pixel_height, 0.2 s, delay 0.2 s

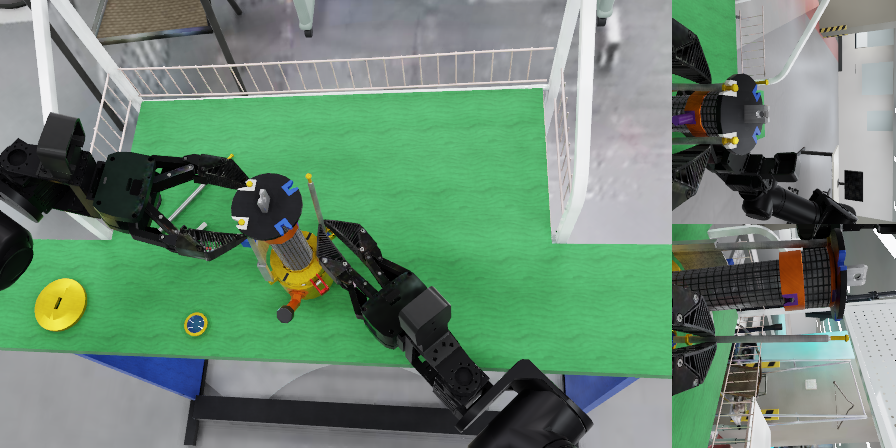R -138 755 322, -61 -1 79, 79 7 61, 6. L -206 657 304, 95 26 -14, -15 0 -99, 57. Camera 874, -15 91 39, 99 16 0

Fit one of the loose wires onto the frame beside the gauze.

R326229121501500497494 L253215217500500500459
